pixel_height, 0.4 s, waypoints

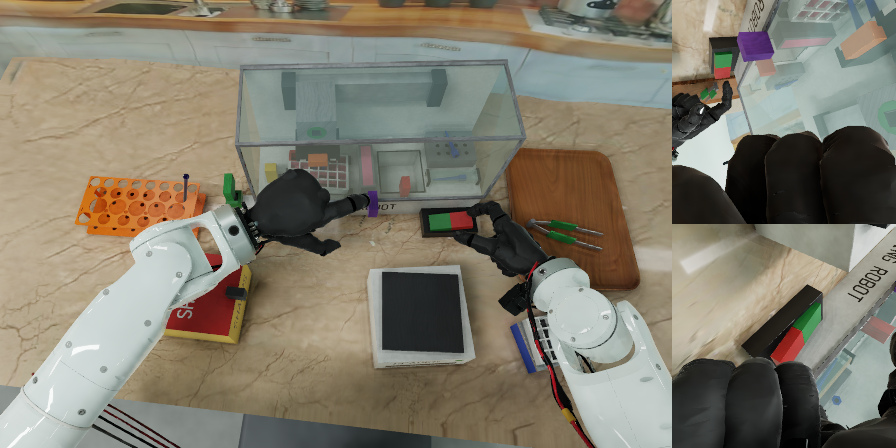R 232 708 294, -88 39 28, -45 -45 -77, 69, tips -53 -97 188, -34 -191 208, -24 -119 108, -11 -113 98, 0 -120 88. L 11 605 281, 54 83 14, 55 -47 69, 57, tips -62 118 201, -49 184 198, -32 128 106, -16 126 95, -5 130 83. Camera 777, 1 91 41, 100 -1 0

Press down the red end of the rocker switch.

R462243041500500500499 L352213168523512526492t505504500i504495500
